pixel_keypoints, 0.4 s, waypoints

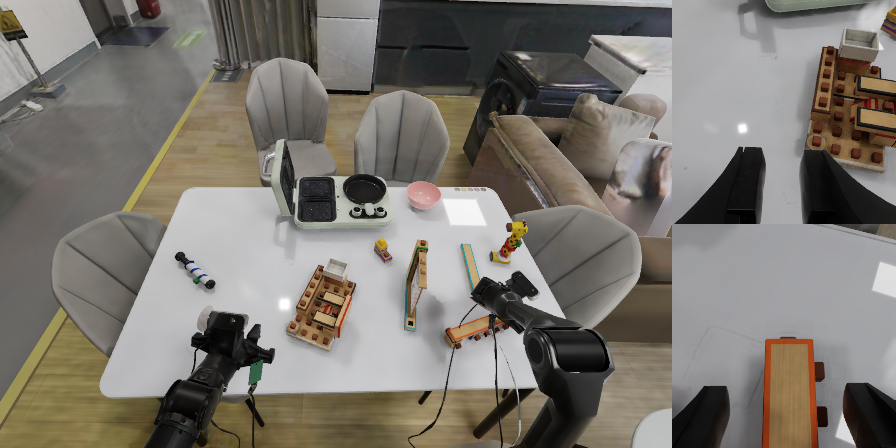R 473 240 906, 58 37 72, 35 69 -63, 59. L -183 218 681, 12 -19 97, 98 16 -9, 17. Camera 875, 2 -69 -73

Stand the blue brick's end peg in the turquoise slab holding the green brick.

R661621517661615518682654513 L386709500422659500403654500
